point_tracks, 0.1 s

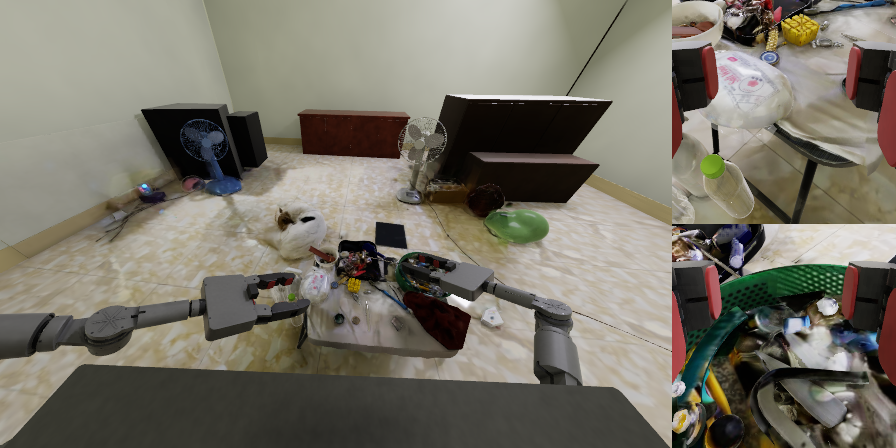R 372 182 900, -53 -12 84, 83 -27 48, 106. L -144 249 695, 72 11 68, 52 57 -64, 106. Base. Camera 775, 1 -79 -62
0: (438.3, 270.3, 0.800)
1: (405.0, 267.1, 0.870)
2: (421.7, 257.3, 0.931)
10: (265.2, 296.4, 0.613)
11: (304.0, 305.8, 0.655)
12: (290.7, 278.5, 0.735)
base: (0.000, 0.000, 0.000)

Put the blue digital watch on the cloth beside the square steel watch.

0: (440.9, 271.7, 0.803)
1: (407.5, 269.3, 0.871)
2: (423.0, 257.5, 0.932)
